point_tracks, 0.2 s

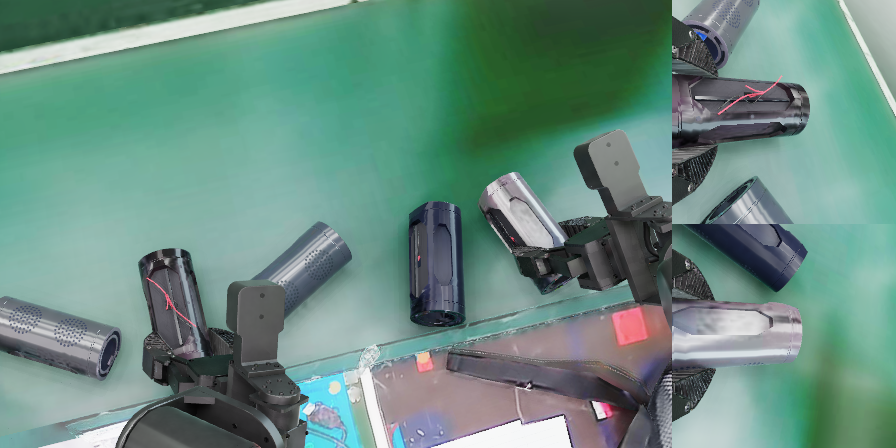R 249 25 1012, -32 -2 95, 86 -42 28, 55. L -174 136 960, -49 -24 84, 87 -2 50, 61. Camera 976, 0 -42 -91
0: (603.6, 249.9, 0.898)
1: (516.9, 257.9, 1.001)
2: (566.2, 231.5, 1.022)
10: (223.8, 384.1, 0.860)
11: (217.4, 339.5, 0.981)
12: (150.2, 345.7, 0.940)

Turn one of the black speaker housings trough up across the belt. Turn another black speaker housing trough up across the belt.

0: (613.6, 243.3, 0.901)
1: (526.0, 250.8, 1.002)
2: (565.3, 231.4, 1.023)
10: (224.2, 386.2, 0.863)
11: (208.5, 342.6, 0.979)
12: (157.6, 346.5, 0.947)
